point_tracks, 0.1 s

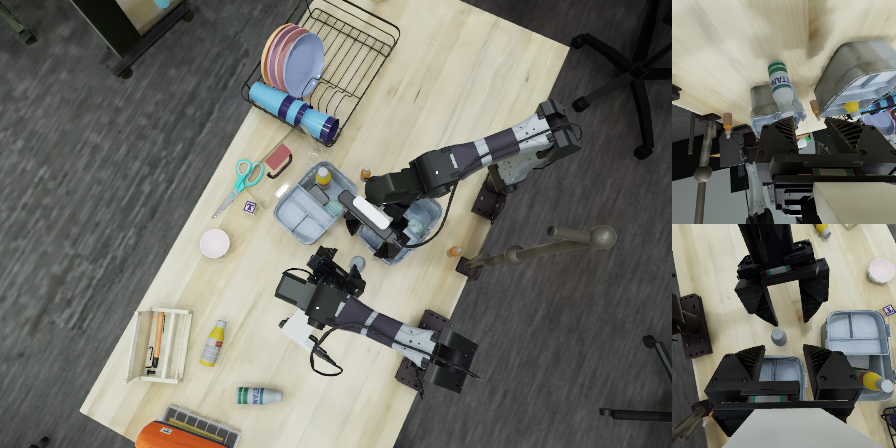R 67 44 1065, -44 64 63, -75 -65 14, 65. L 14 93 1099, 19 -36 91, -77 -64 -9, 55. Camera 1244, -1 -19 -98
0: (391.2, 208.8, 0.990)
1: (378.6, 255.0, 1.059)
2: (351.0, 230.9, 1.072)
10: (331.5, 286.9, 0.990)
11: (329.6, 252.8, 1.096)
12: (353.6, 272.5, 1.103)

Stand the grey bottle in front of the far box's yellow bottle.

0: (391.1, 217.3, 1.003)
1: (377.3, 262.6, 1.070)
2: (350.1, 238.6, 1.081)
10: (319.9, 274.8, 0.978)
11: (314.4, 239.5, 1.080)
12: (329.2, 265.4, 1.103)
